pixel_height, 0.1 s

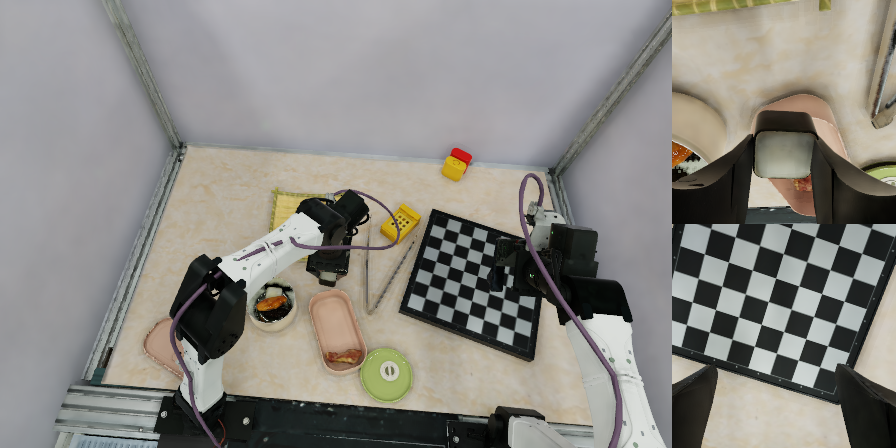R 379 740 340, 4 77 64, 100 1 -6, 86. L 2 844 395, 5 97 22, 99 -2 -14, 40. Camera 943, 2 85 53, 100 -2 0

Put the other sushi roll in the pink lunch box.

R514276204 L329293095515483505460
